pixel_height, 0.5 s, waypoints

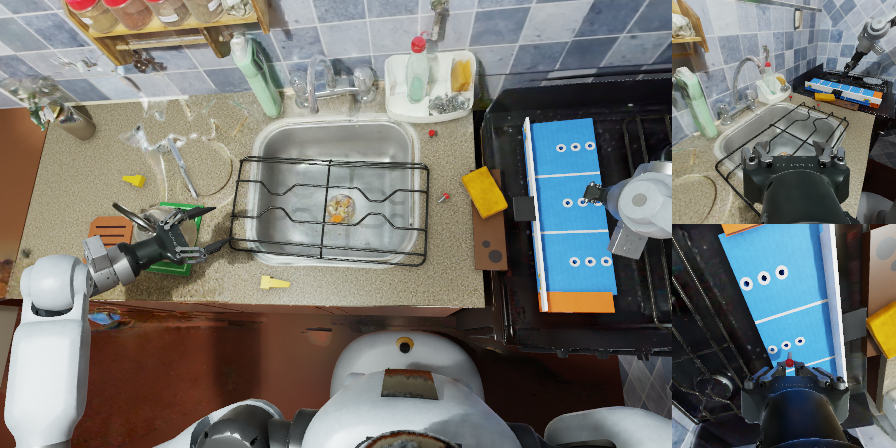R 403 882 290, 11 92 38, -95 -1 31, 14. L -356 759 227, 74 47 48, 55 0 -84, 76. Camera 1363, -15 95 27, 99 16 0

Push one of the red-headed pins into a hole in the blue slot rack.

R593195465501499499486 L221223604500500500501
